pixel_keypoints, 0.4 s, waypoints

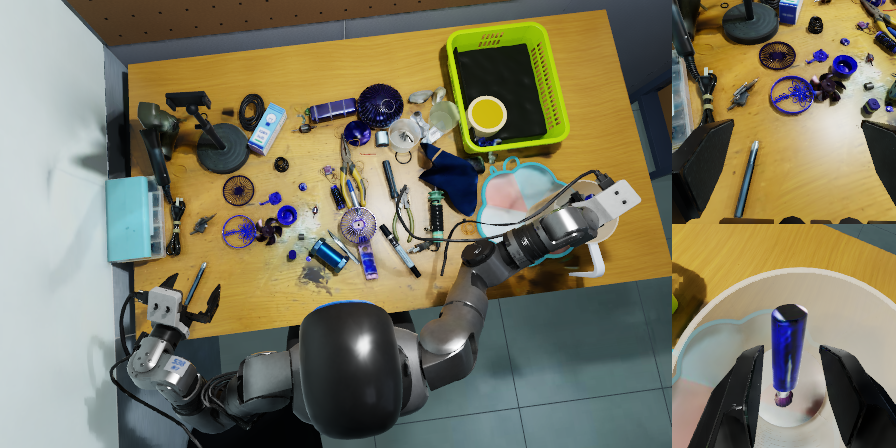R 506 -35 811, 58 -27 77, 56 81 -14, 34. L -266 113 761, 22 -69 69, 97 23 -8, 82. Camera 941, 0 -16 -99

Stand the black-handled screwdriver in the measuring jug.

R747495428745454435764483433 L329673500
